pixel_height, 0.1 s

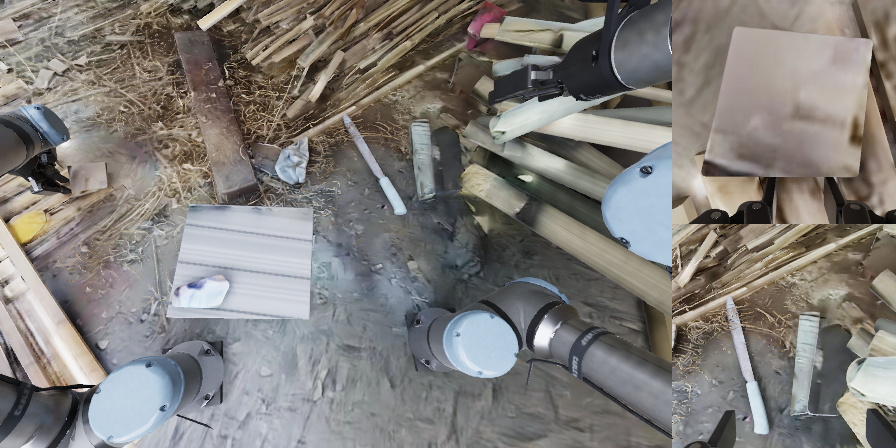R 316 332 350, -8 87 48, 99 2 15, 88. L -714 731 364, 1 100 0, 42 0 -91, 36. Camera 765, 6 94 34, 100 -7 0

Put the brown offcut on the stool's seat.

L072182036500500500501
